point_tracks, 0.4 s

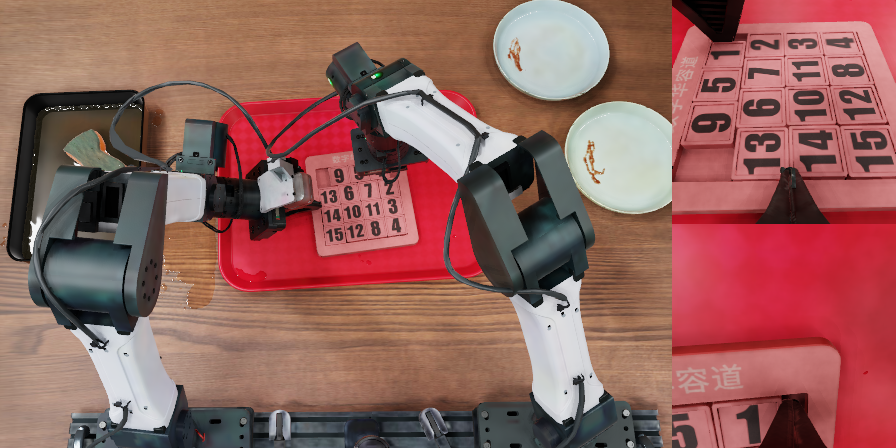R 82 -92 962, 15 23 96, 98 -16 -11, 0. L -37 -27 942, 86 6 51, 11 95 -30, 0. Camera 918, -1 -30 -95
0: (384.5, 134.5, 0.847)
1: (383.7, 164.3, 0.963)
2: (396.8, 162.1, 0.961)
10: (235.1, 199.5, 0.881)
11: (311.7, 212.1, 0.939)
12: (310.3, 199.5, 0.945)

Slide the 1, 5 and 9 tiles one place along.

0: (382.8, 134.5, 0.837)
1: (374.2, 167.1, 0.953)
2: (387.4, 165.2, 0.953)
10: (234.2, 203.7, 0.888)
11: (307.9, 217.1, 0.952)
12: (306.2, 204.7, 0.959)
